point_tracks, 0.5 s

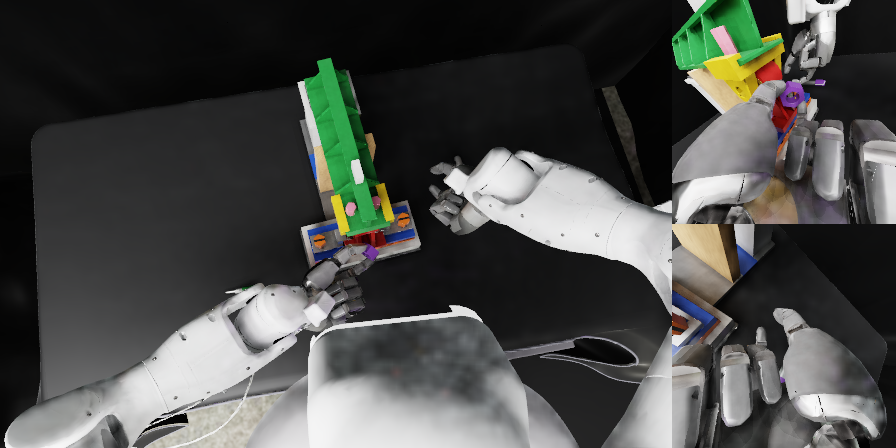R 187 -84 1067, -63 -44 63, -3 -81 -59, 27, tips -44 -78 196, -40 -113 196, -23 -78 94, -2 -80 88, 17 -86 79. L 54 52 971, 79 -61 -2, 41 50 77, 30, tips -52 77 190, -52 119 192, -27 82 91, -7 83 86, 12 89 76. Camera 1101, 0 -23 -97
0: (484.0, 206.6, 0.991)
1: (432.8, 190.4, 1.081)
2: (434.7, 169.3, 1.053)
3: (-0.044, -0.078, 0.196)
4: (-0.040, -0.113, 0.196)
5: (-0.023, -0.078, 0.094)
6: (-0.002, -0.080, 0.088)
7: (0.017, -0.086, 0.079)
10: (312.9, 296.1, 0.973)
11: (372.2, 260.3, 0.990)
12: (361.8, 247.3, 0.952)
13: (-0.052, 0.077, 0.190)
14: (-0.052, 0.119, 0.192)
15: (-0.027, 0.082, 0.091)
16: (-0.007, 0.083, 0.086)
17: (0.012, 0.089, 0.076)

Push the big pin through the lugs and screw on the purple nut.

0: (483.9, 252.3, 1.007)
1: (434.2, 222.9, 1.087)
2: (452.2, 204.3, 1.079)
5: (-0.022, -0.078, 0.094)
10: (312.8, 295.9, 0.973)
11: (371.3, 259.2, 0.987)
12: (362.7, 248.3, 0.955)
14: (-0.052, 0.120, 0.192)
